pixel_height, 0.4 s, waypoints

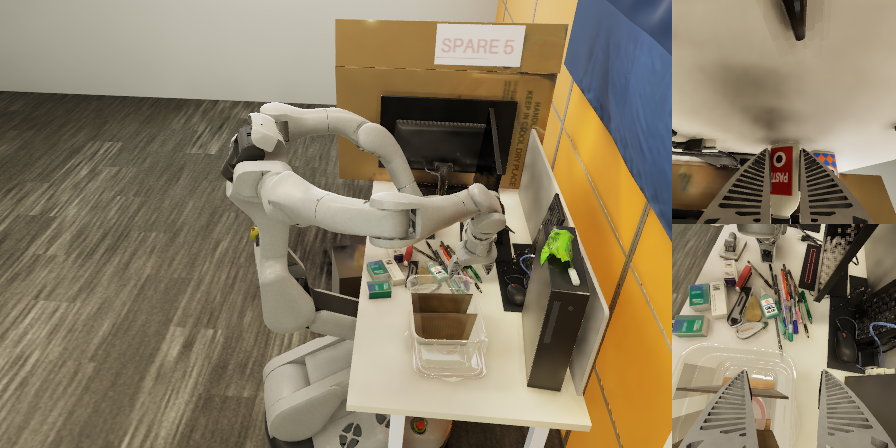R 376 1060 1306, 6 90 43, 99 -9 5, 94. L 329 1223 1849, 5 59 81, -100 6 3, 37. Base. Camera 1245, 0 56 83, 100 0 0

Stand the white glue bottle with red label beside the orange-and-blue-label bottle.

R469273185500500500501 L424215020500501500490 B500500500
